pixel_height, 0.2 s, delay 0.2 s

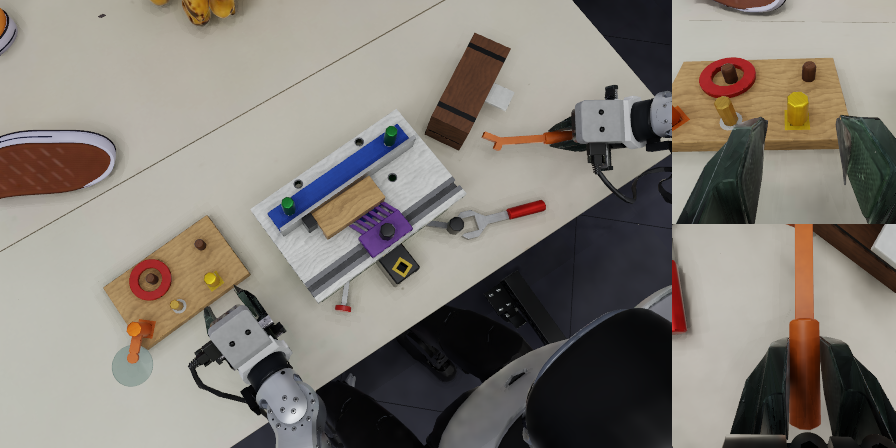R 310 710 306, -60 79 15, -6 -23 97, 16. L -137 703 79, -56 38 74, 80 2 60, 38. Camera 771, 1 97 25, 100 -1 0

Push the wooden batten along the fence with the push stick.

R567141037477515498484 L223302067500500499501
